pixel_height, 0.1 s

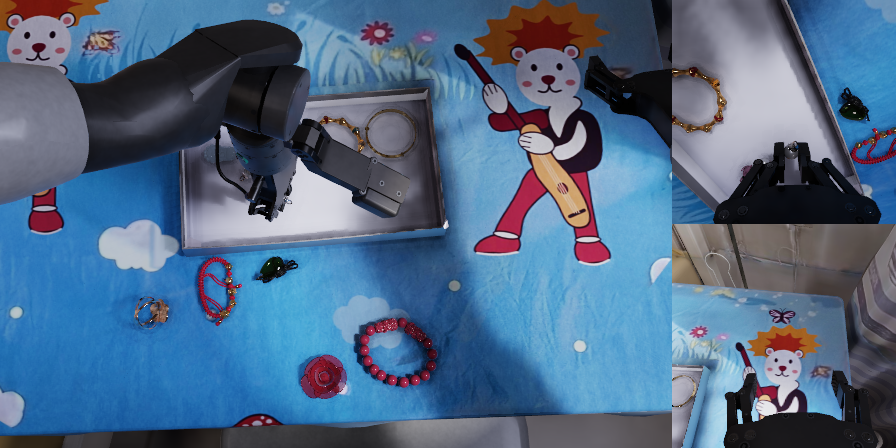R 287 692 369, -10 56 82, 99 -3 15, 72. L -62 848 285, 1 100 0, -35 0 -93, 12. Camera 906, 0 96 29, 100 0 0

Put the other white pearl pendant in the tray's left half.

L277194037500503501495
